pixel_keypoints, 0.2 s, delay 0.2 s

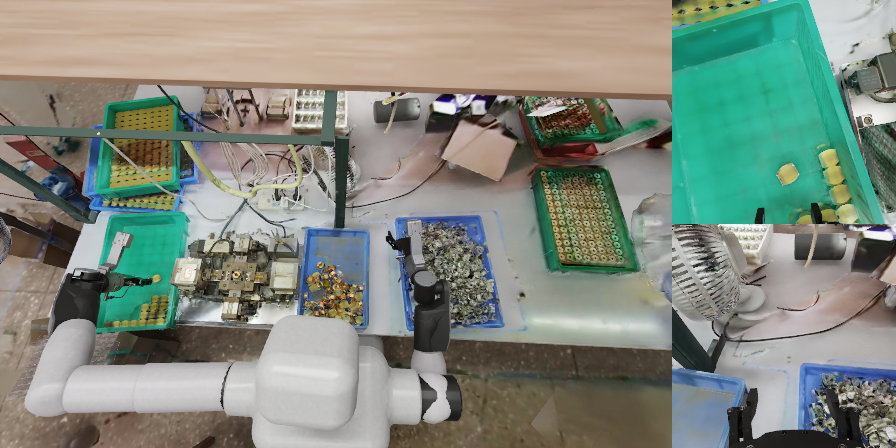R 220 32 1140, -9 -54 84, 99 -10 5, 70. L -672 191 1170, -1 12 99, 98 20 -2, 49. Camera 1261, -1 -40 -92

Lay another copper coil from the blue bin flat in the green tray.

L283587493316587493294580493
